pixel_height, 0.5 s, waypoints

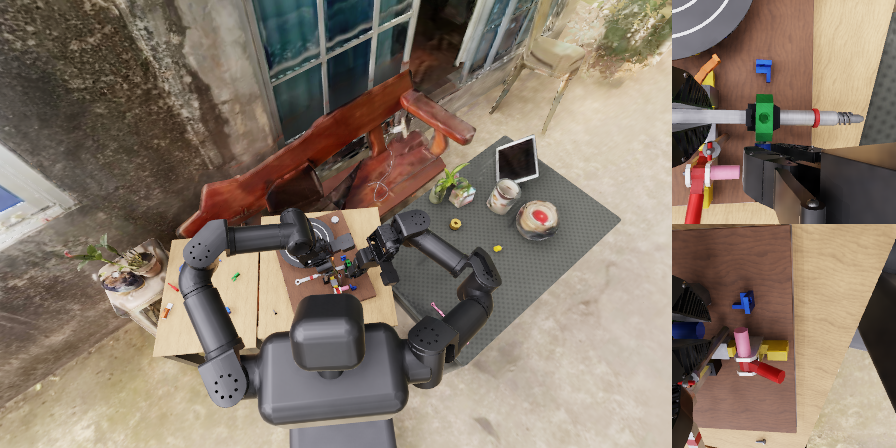R 40 1165 438, -45 88 -16, -83 -47 -29, 14. L -34 1161 454, 25 96 9, 33 0 -94, 12. Camera 1300, -2 87 49, 100 2 0

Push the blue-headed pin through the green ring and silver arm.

R353273134500500500493 L333270139500500500488
